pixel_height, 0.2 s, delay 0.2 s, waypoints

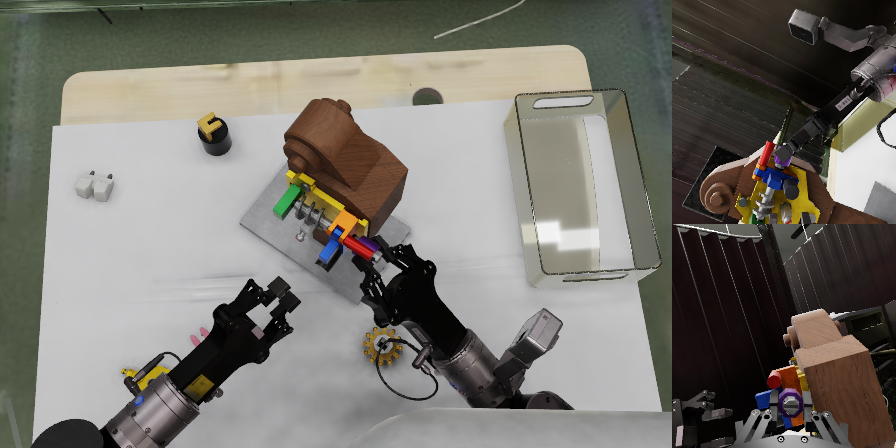R 40 734 213, -64 -44 62, 56 28 78, 22. L -58 749 172, 71 -2 70, 31 91 -29, 23. Camera 964, 0 95 32, 100 0 0

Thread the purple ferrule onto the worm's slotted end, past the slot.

R373254231500500500478 L281299214500500500499
